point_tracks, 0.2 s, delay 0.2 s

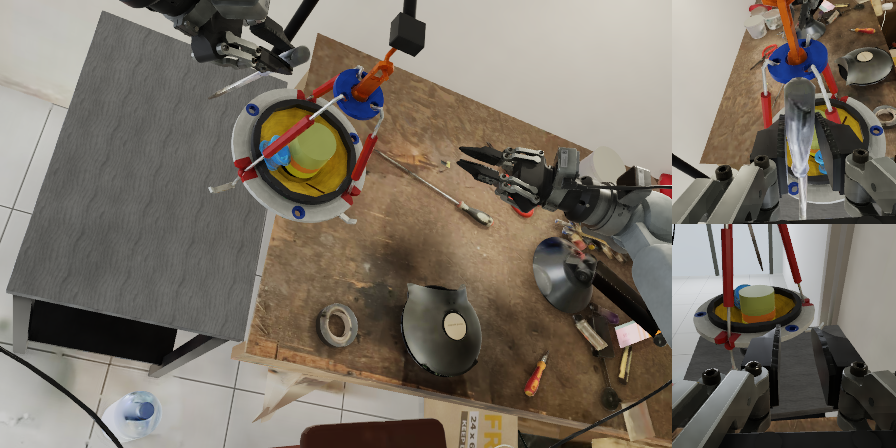R 181 -93 851, -94 -31 -14, 22 -86 45, 23. L -52 -171 633, 54 19 82, -9 98 -17, 18. Camera 926, 44 -32 -84
0: (542.2, 185.1, 0.868)
1: (463.4, 170.0, 0.842)
2: (467.3, 145.1, 0.861)
10: (202.0, 3.1, 0.535)
11: (283.8, 76.7, 0.630)
12: (287.6, 42.0, 0.636)

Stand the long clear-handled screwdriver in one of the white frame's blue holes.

0: (542.1, 185.1, 0.868)
1: (463.2, 170.2, 0.842)
2: (467.2, 144.8, 0.861)
10: (213.0, -25.0, 0.545)
11: (308.9, 32.9, 0.630)
12: (307.8, 15.7, 0.635)
